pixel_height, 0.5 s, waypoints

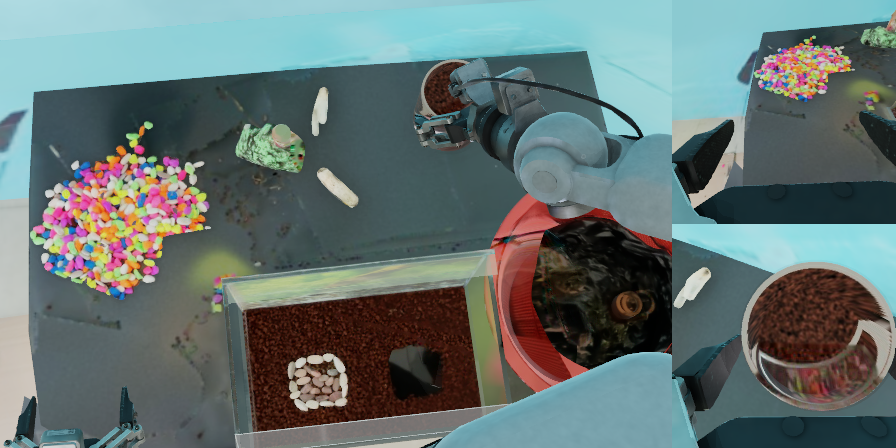R 150 1260 477, -26 82 51, 89 0 46, 100. L -297 1197 96, -10 57 82, 99 2 11, 100. Camera 1338, 0 97 24, 100 0 0

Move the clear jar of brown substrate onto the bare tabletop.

R451102077500500500451
